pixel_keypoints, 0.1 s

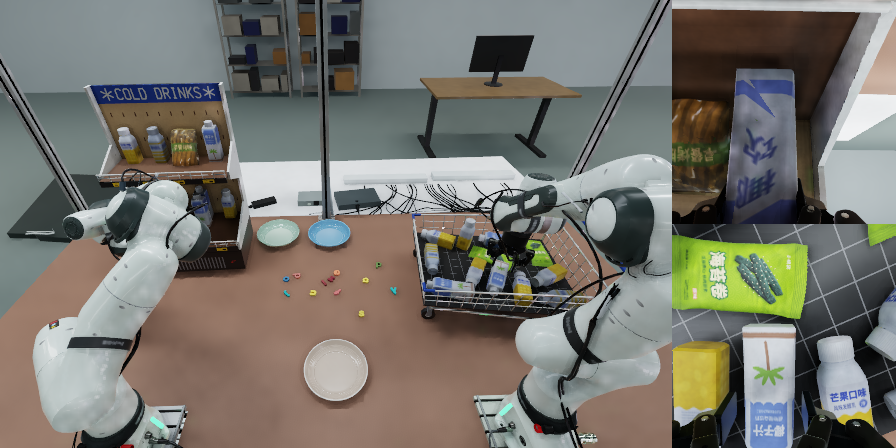R 578 147 1130, 1 79 61, 87 30 -39, 58. L -769 -45 1277, -5 -14 99, -100 3 -5, 49. Camera 996, 0 -79 -61

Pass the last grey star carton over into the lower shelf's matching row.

R675528509654561506674572510 L288493506302487506310487505
